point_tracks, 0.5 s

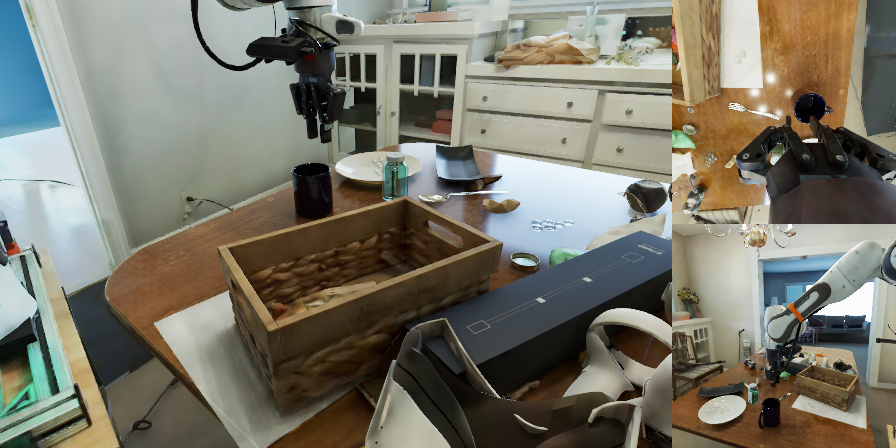R -32 -171 806, 5 89 45, -64 -32 70, 35. Camera 388, -6 -89 -45
0: (314.9, 68.2, 0.751)
1: (328.4, 137.2, 0.787)
2: (310.8, 132.2, 0.825)

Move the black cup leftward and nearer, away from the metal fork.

done
